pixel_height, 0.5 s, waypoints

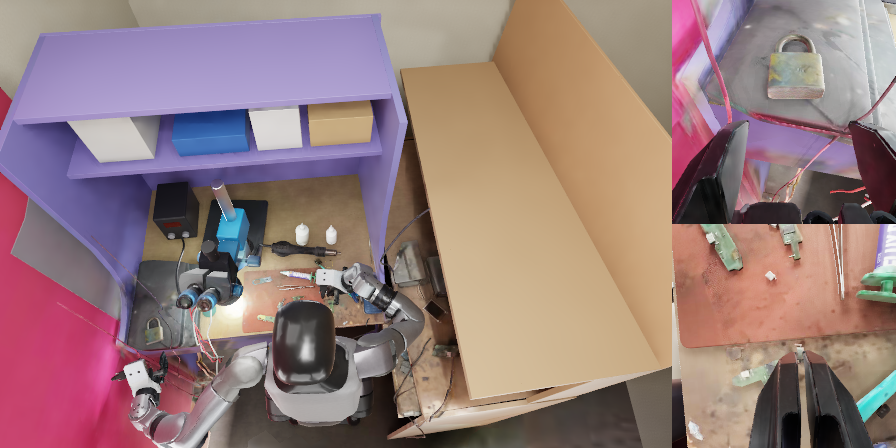R -18 1163 428, -51 86 0, 4 2 100, 3. L -500 1140 230, -24 44 87, 96 -1 26, 57. Camera 1204, 0 87 50, 100 0 0

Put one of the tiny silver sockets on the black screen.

R388291058502570505498 L151358064500500500501
